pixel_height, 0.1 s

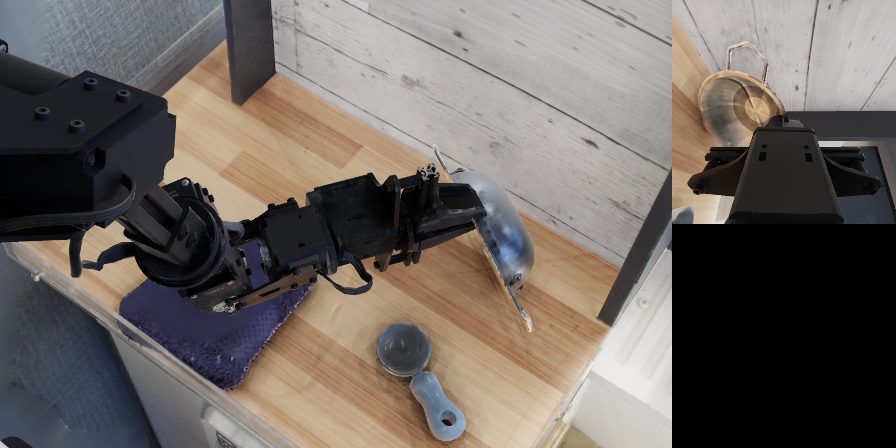R 81 487 335, 94 4 33, 5 -100 -1, 6. Camera 576, 0 83 55, 100 0 0

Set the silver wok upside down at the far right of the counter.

R431232074495500509498
